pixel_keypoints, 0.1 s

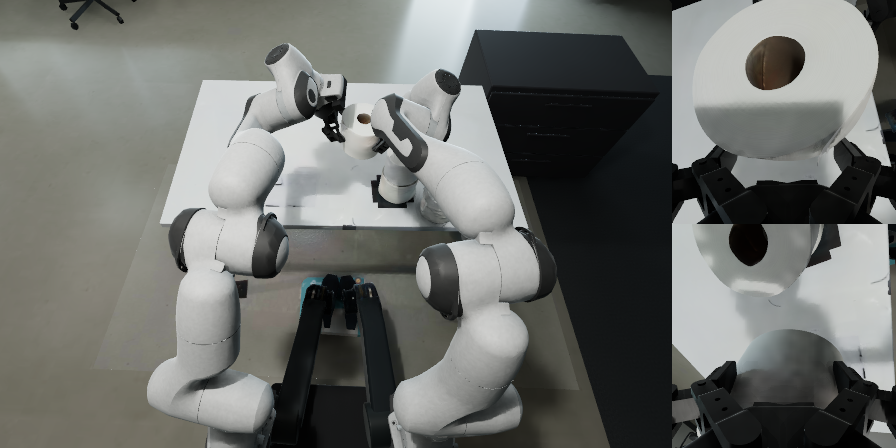R 132 -262 1121, -35 15 92, -37 88 -29, 84. L 23 -294 1131, 49 31 82, -9 95 -30, 85. Camera 1096, 2 -54 -84

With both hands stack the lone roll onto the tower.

R576341496554345491547385492 L507329489526384491526339492
